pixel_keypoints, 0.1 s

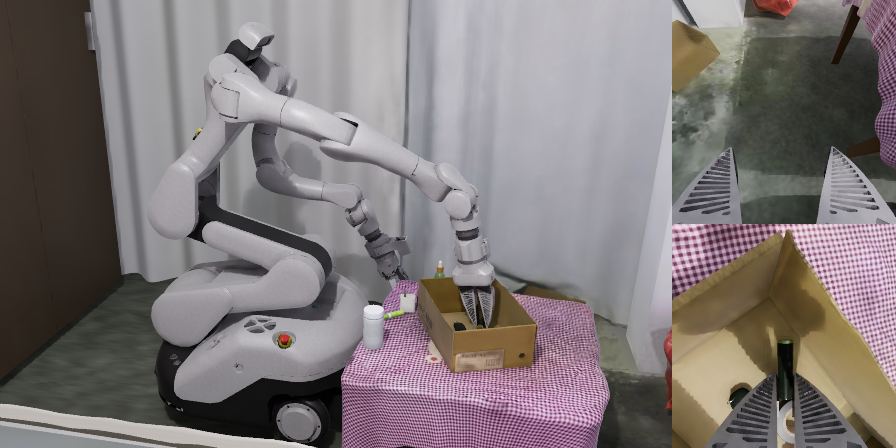R 381 253 1791, 21 93 29, 86 -3 -52, 19. L 245 248 2301, 49 85 19, -25 35 -90, 119. Base. Camera 878, 0 -94 -34

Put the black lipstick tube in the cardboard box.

R638582500635644502655646498 L556565500 B500500500
